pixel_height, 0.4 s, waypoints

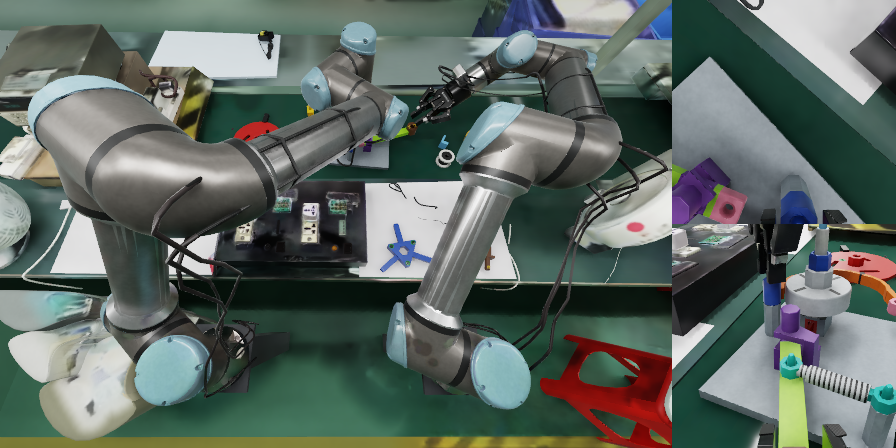R 274 657 655, -80 54 -27, -33 -1 95, 30. L 51 647 554, 0 100 0, -75 0 -66, 30. Camera 753, 0 93 38, 100 0 0

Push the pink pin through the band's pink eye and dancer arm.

R417119095500500500499 L352138116500500500501
